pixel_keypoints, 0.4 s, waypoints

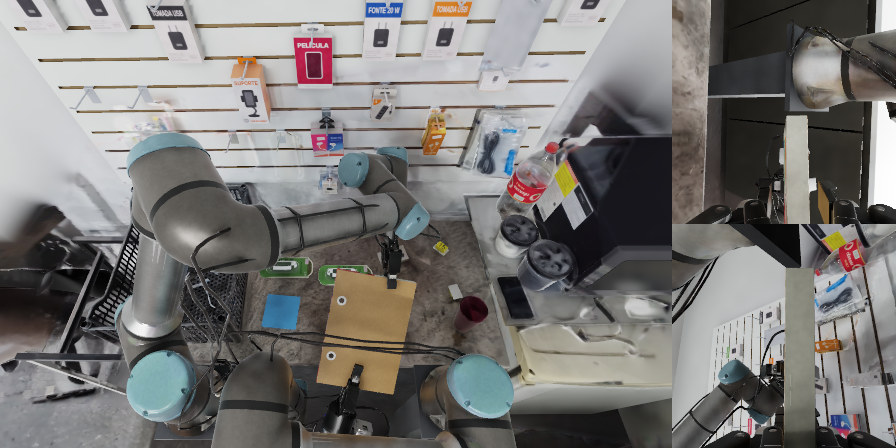R 54 359 907, 31 -94 -9, -3 -10 99, 17. L 132 142 888, -1 100 9, 3 9 -100, 41. Camera 1162, 0 -55 -83

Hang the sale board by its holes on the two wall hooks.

R506777500522716510521711491 L553539503555615508551606500
